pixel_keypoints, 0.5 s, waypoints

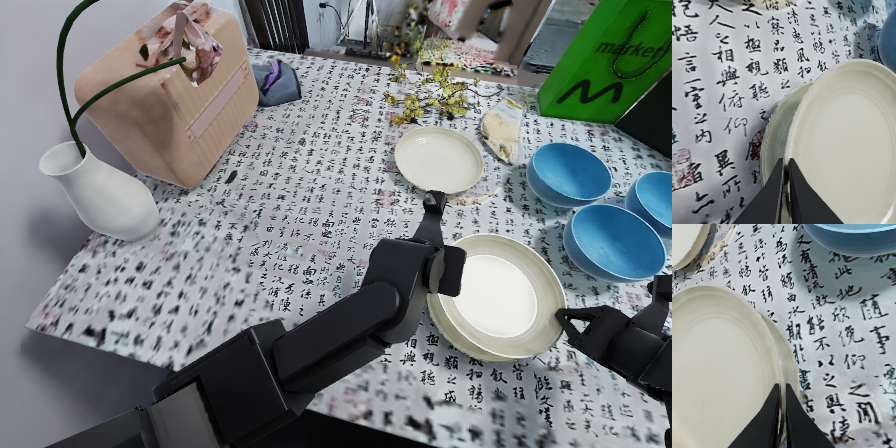R 350 141 455, -9 -14 99, 84 53 15, 5. L 171 69 495, 54 12 83, 82 14 -55, 5. Base. Camera 543, 0 -50 -87

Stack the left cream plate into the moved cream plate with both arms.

R812713517720638513729648512 L578570517606571517594567511 B500500500
